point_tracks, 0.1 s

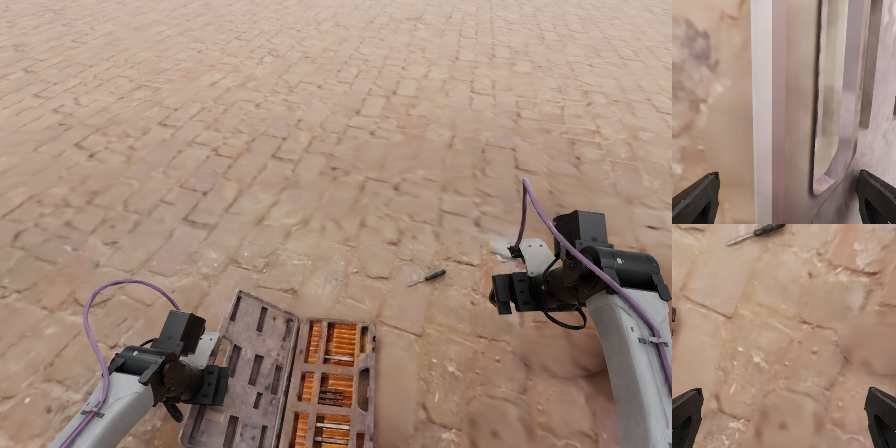R 348 141 664, -3 33 94, 100 -3 4, 90. L -268 337 712, 4 52 85, 100 3 -7, 75. Camera 859, 1 -70 -71
0: (557.5, 287.6, 0.551)
1: (489.7, 298.7, 0.661)
2: (545.6, 296.3, 0.666)
10: (180.7, 380.2, 0.610)
11: (228.2, 389.4, 0.709)
12: (183.4, 386.6, 0.715)

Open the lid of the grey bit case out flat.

0: (557.5, 287.7, 0.551)
1: (489.7, 298.7, 0.661)
2: (545.6, 296.3, 0.666)
10: (178.9, 387.6, 0.633)
11: (223.1, 395.2, 0.734)
12: (180.4, 390.1, 0.740)
